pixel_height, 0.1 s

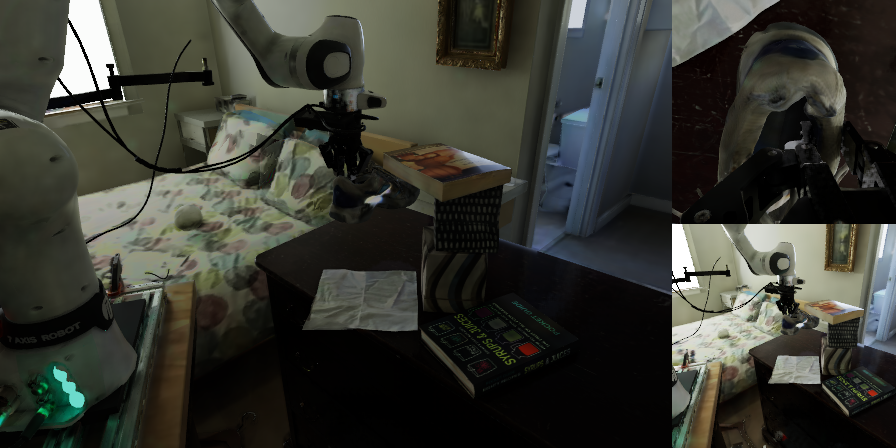R 4 347 931, -2 100 1, -81 -2 58, 25. Camera 525, -2 44 90, 100 6 0

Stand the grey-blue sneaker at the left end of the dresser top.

R346197142498499498476
